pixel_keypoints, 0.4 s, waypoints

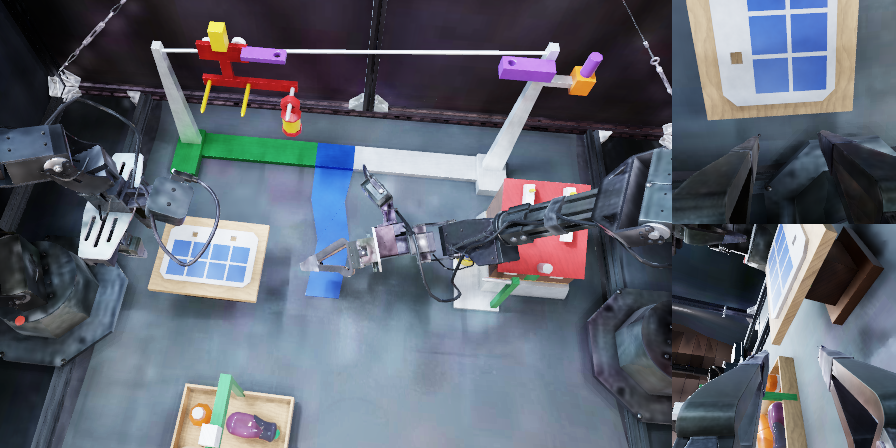R -39 59 798, -99 16 7, 9 11 99, 32. L -273 21 767, 15 45 88, -11 89 -44, 38. Camera 838, 2 -44 -90

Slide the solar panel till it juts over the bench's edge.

R553540496471556495476558495 L269466507305558503316501507
